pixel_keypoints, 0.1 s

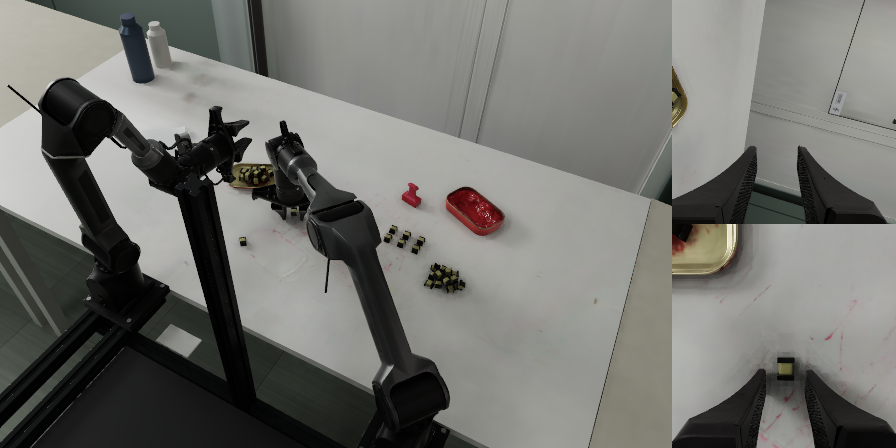R -95 -24 1278, 0 54 84, 100 5 -4, 32. L -200 -196 1227, 49 -50 71, -7 -84 -54, 33. Camera 925, 0 -69 -72

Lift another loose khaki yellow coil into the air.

R454436500447483500467485500 L372398500406344499410383501
